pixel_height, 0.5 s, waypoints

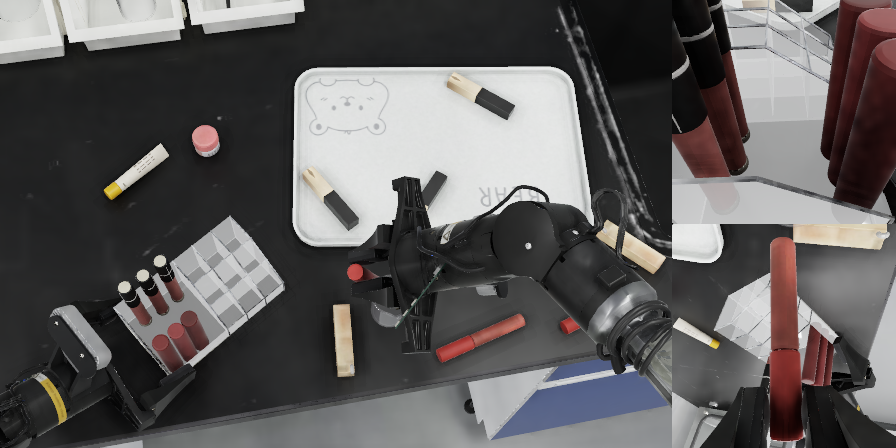R 28 781 301, -63 76 15, 6 25 -97, 15. L -210 942 280, 68 41 60, 66 -1 -75, 93. Camera 968, 0 91 41, 100 0 0

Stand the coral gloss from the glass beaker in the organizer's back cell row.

R178217202476492535485 L153340027500500500490
